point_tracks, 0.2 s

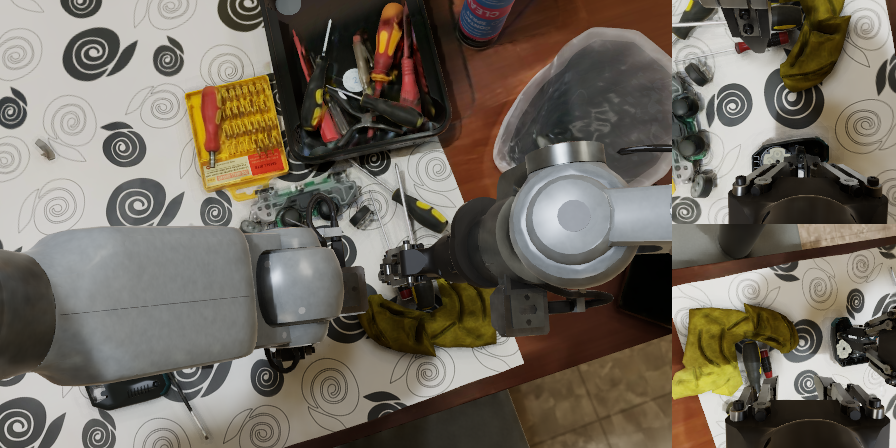R 70 54 899, -34 18 92, -94 4 -35, 42. L -48 115 967, 1 20 98, 14 97 -20, 9. Camera 999, 0 -20 -98
0: (453.3, 258.8, 0.788)
1: (426.8, 272.6, 0.910)
2: (374.3, 276.3, 0.888)
10: (287.8, 313.7, 0.850)
11: (296.0, 336.4, 0.964)
12: (292.8, 311.0, 0.970)

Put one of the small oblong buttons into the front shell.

0: (453.3, 258.6, 0.788)
1: (427.1, 272.4, 0.910)
2: (373.8, 276.1, 0.888)
10: (285.7, 312.6, 0.855)
11: (292.8, 331.8, 0.970)
12: (290.4, 312.8, 0.974)
